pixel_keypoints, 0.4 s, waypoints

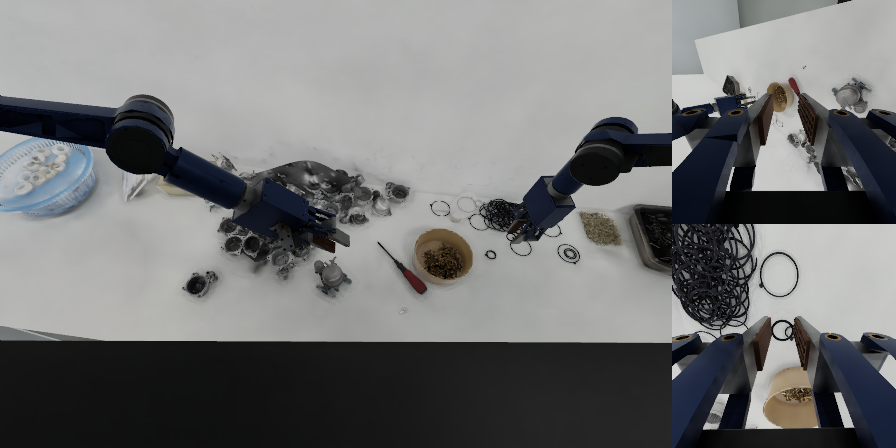R 450 27 803, 0 52 86, 3 85 -52, 23. L 0 32 571, 70 37 61, -71 37 60, 26. Base. Head 0 58. Camera 778, 0 -52 -85

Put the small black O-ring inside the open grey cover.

R660471460625497463628516471 L446488501490533504510519499 B500500500 E500499
